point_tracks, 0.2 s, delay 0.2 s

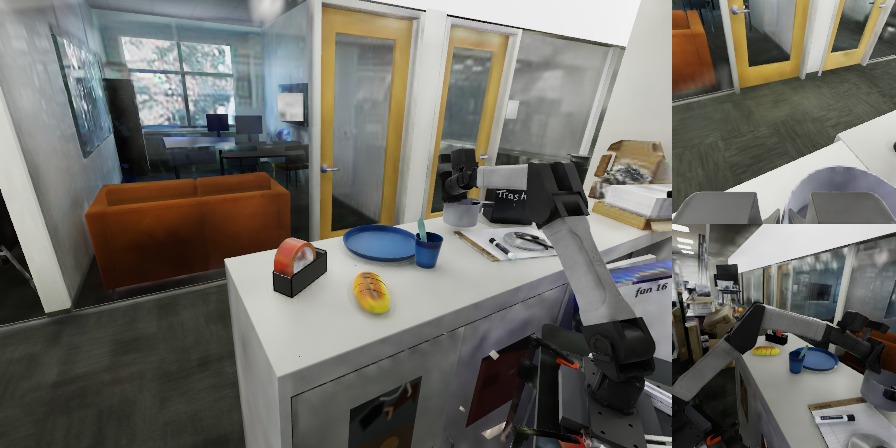R 379 -75 1130, 0 4 100, 100 -5 0, 6. Camera 434, 2 -93 -37
0: (458.0, 198.5, 1.010)
1: (441.4, 202.6, 1.130)
2: (448.8, 202.3, 1.130)

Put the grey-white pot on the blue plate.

0: (449.5, 184.2, 0.957)
1: (431.0, 186.0, 1.076)
2: (436.9, 185.7, 1.077)
